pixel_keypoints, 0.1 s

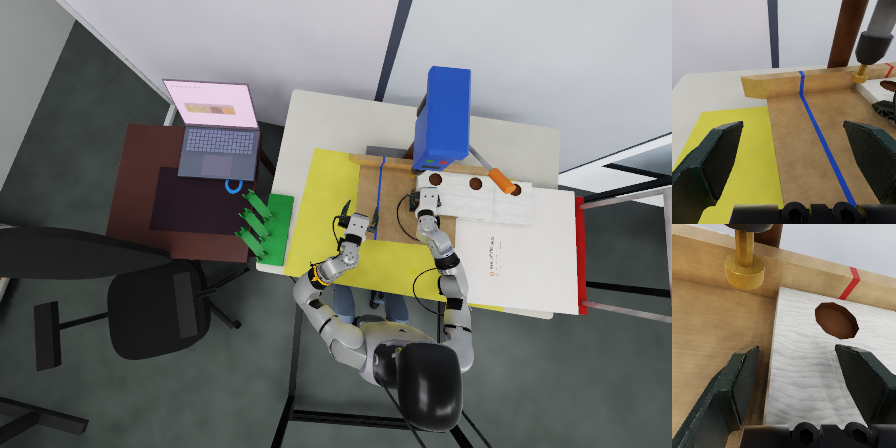R 299 -112 787, 16 -78 60, 97 2 -23, 59. L 81 -53 702, 28 -88 39, 96 29 -4, 79. Camera 884, 0 -13 -99

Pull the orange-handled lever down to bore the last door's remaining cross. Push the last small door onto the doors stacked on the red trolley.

R593493498577453500604452497 L516528500543482500510467500
